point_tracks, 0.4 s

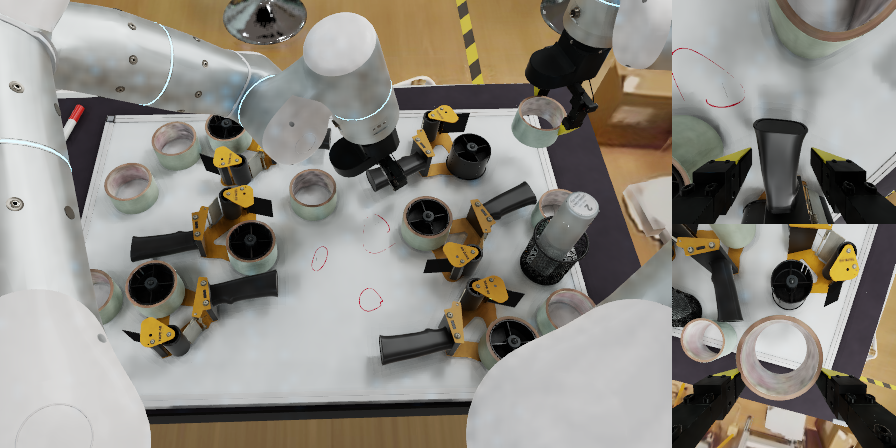R 391 -198 1004, -1 52 85, -29 -82 50, 82. L 96 -93 1034, 26 37 89, -47 -76 45, 66. Camera 894, 0 -51 -86
0: (575.1, 64.9, 0.902)
1: (564.1, 136.1, 0.979)
2: (537.2, 96.1, 1.030)
10: (374.3, 142.3, 0.927)
11: (375.6, 158.3, 1.053)
12: (399.1, 190.9, 1.014)

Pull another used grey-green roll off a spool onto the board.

0: (577.3, 63.5, 0.901)
1: (561.4, 127.9, 0.986)
2: (543.5, 101.1, 1.020)
10: (366.6, 117.3, 0.870)
11: (366.5, 138.8, 0.997)
12: (391.5, 172.6, 0.958)
